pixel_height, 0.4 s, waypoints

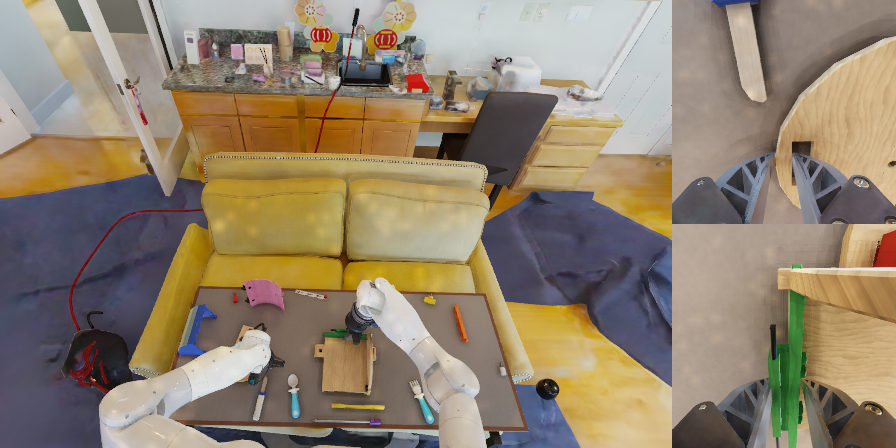R 73 1202 556, -26 97 0, -4 -1 -100, 20. L -205 1227 462, -2 96 27, -97 -8 21, 13. Camera 1451, 2 74 67, 100 -3 0

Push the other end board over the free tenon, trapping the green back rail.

R346333250500500499480 L265357251500499499487
